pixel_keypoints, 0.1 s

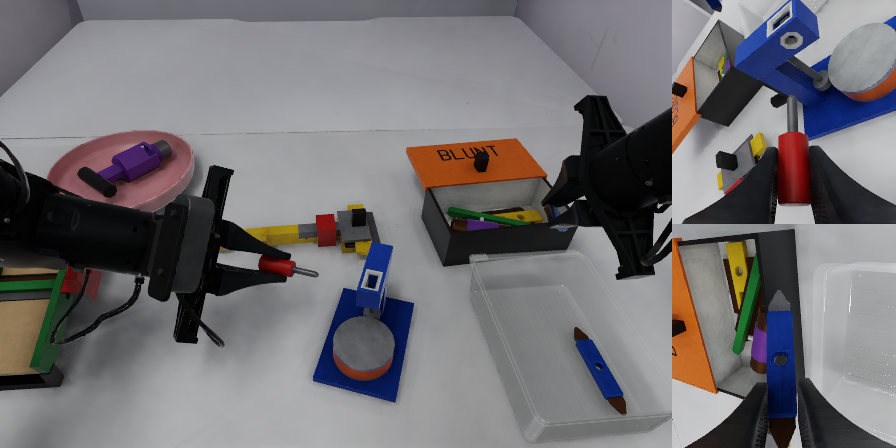R 228 -14 461, -16 30 94, 6 96 -29, 16. L -62 41 457, 87 19 46, -20 98 -3, 15. Camera 427, 0 -74 -67

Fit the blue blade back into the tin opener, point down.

R809394466701465463704494470 L313530501436576501440546500
